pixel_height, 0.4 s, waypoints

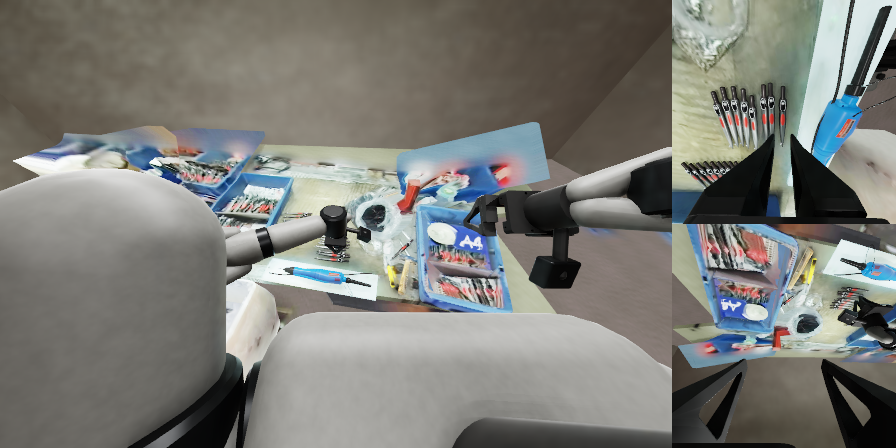R 305 263 256, -2 83 56, -100 -2 -1, 89. L 3 542 396, 0 100 0, -11 0 -99, 19. Base. Camera 621, 0 72 69, 100 0 0

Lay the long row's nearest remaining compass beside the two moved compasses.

done
